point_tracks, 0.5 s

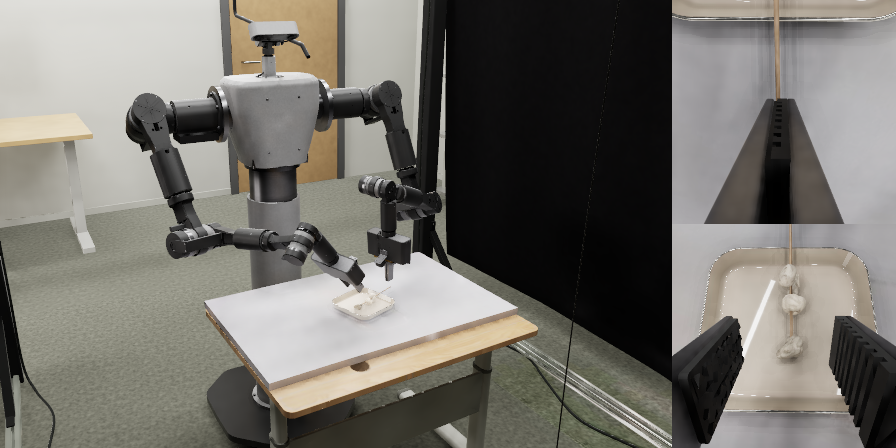R 51 176 1842, 44 56 70, 72 24 -65, 40. L 164 161 1958, 4 93 38, -71 -24 66, 0. Camera 885, 0 -94 -34
0: (335.3, 263.1, 1.758)
1: (346.2, 281.4, 1.862)
2: (361.4, 287.8, 1.823)
10: (388.8, 240.6, 1.913)
11: (386.7, 275.3, 1.965)
12: (391.6, 277.2, 1.951)

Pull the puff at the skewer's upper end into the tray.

0: (335.4, 262.7, 1.756)
1: (346.3, 281.0, 1.860)
2: (361.5, 287.3, 1.820)
10: (389.0, 245.5, 1.915)
11: (383.6, 278.9, 1.975)
12: (395.0, 283.3, 1.945)
